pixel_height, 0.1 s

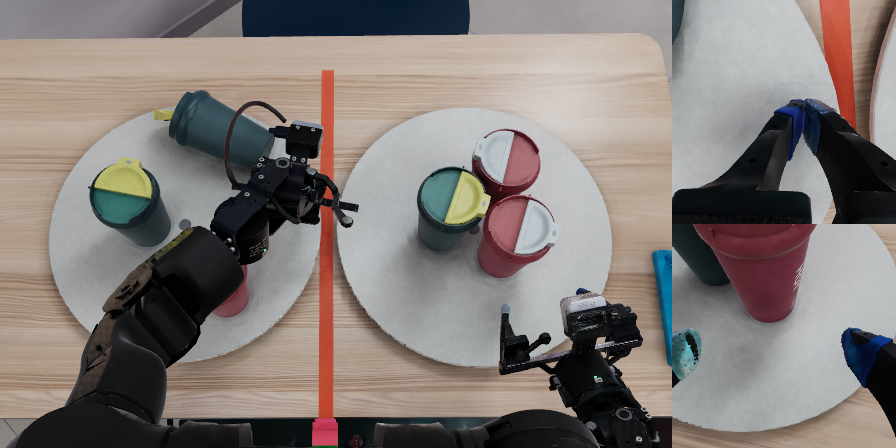R 247 848 199, -18 50 85, 98 1 20, 90. L -58 920 360, 6 96 27, 98 0 -19, 0. Camera 964, -1 94 34, 100 1 0

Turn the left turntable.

R543302115500500500501 L303205038500500500500
